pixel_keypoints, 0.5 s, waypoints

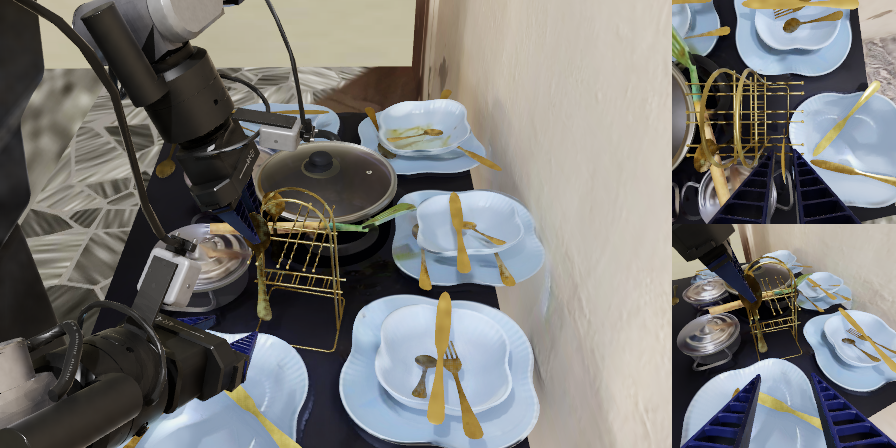R -112 111 676, 39 -19 90, 90 27 -33, 51. L -98 9 788, 39 76 51, -16 61 -78, 20. Camera 692, 0 -78 -62

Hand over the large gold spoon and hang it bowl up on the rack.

R324722500366639501427673499 L371340467415484465426453470
